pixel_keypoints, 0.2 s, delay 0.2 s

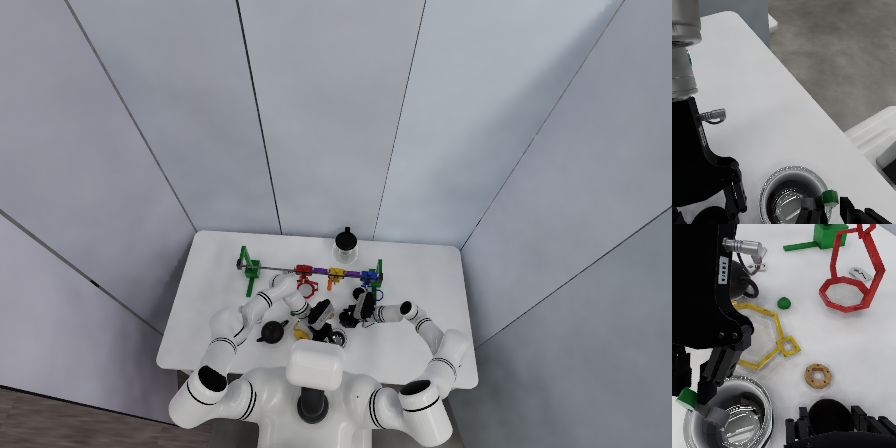R 36 357 1404, -64 23 73, 31 -79 52, 44. L -25 429 1316, 45 74 50, -57 67 -47, 14. Camera 1409, 3 -54 -84

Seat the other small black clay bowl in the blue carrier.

R539634476517637491519630474 L474643496486681493494665499
